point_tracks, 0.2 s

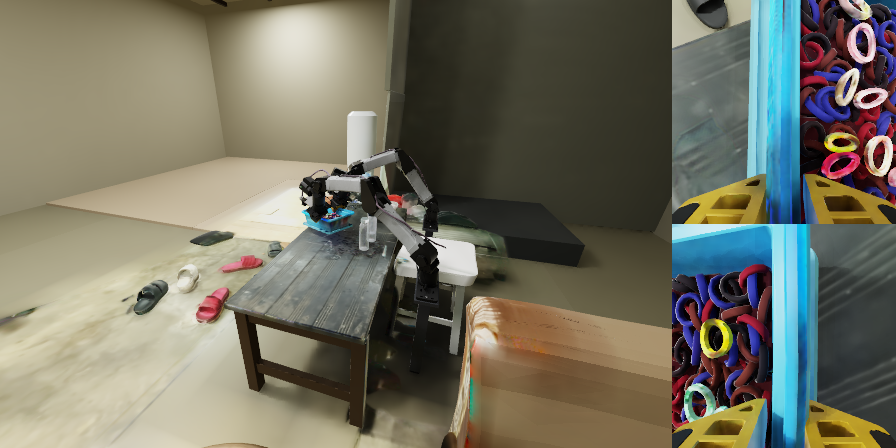R -4 -73 1473, -42 82 39, 73 5 68, 14. L -86 -27 1352, -7 55 83, 68 -58 44, 13. Camera 1025, 0 -92 -39
0: (345.1, 190.6, 1.426)
1: (332.9, 209.9, 1.462)
2: (337.6, 210.4, 1.484)
10: (318.7, 203.3, 1.252)
11: (320.7, 216.6, 1.359)
12: (315.8, 220.5, 1.345)

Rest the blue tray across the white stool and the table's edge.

0: (345.4, 188.5, 1.423)
1: (333.7, 207.8, 1.463)
2: (336.5, 208.2, 1.477)
10: (318.4, 201.6, 1.247)
11: (319.2, 215.4, 1.352)
12: (316.2, 217.8, 1.344)
